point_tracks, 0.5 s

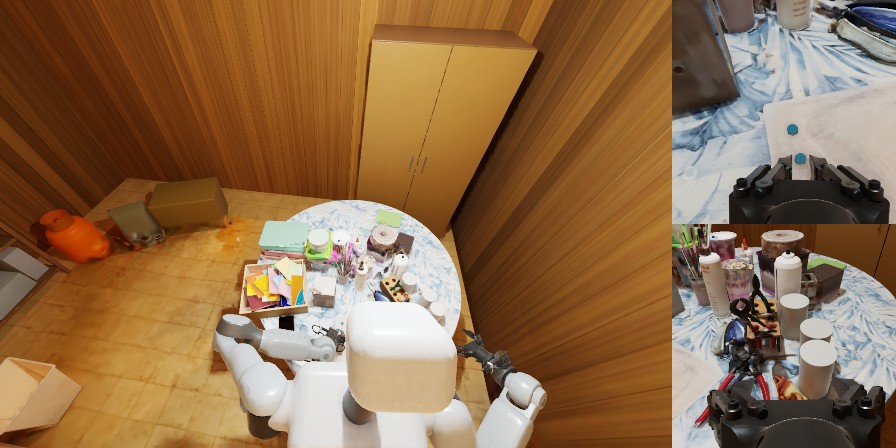R 501 465 1072, -30 -17 94, 93 -28 25, 89. L 23 535 1261, 25 12 96, 91 33 -27, 21. Camera 1308, 2 -67 -74
0: (477.7, 352.1, 0.960)
1: (443.6, 338.9, 1.059)
2: (464.6, 328.8, 1.086)
10: (334.6, 339.1, 1.146)
11: (344.5, 333.2, 1.255)
12: (336.9, 329.5, 1.267)

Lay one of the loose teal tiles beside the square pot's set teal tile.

10: (333.4, 331.4, 1.145)
11: (344.5, 332.6, 1.244)
12: (337.5, 325.7, 1.264)
